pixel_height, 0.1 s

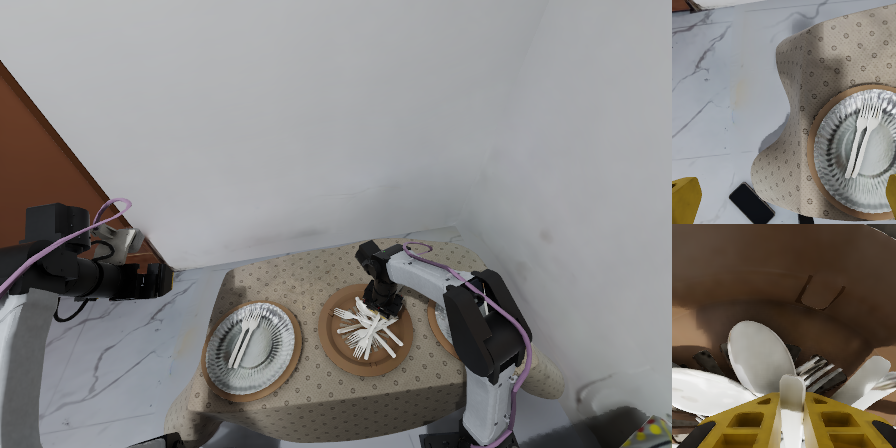R 112 759 371, 1 100 -2, 84 -1 -55, 10. L -403 492 305, -4 88 46, 100 1 8, 94. Camera 795, -1 73 69, 100 2 0

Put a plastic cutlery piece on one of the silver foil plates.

R383303078500500500496 L139284303500500500501
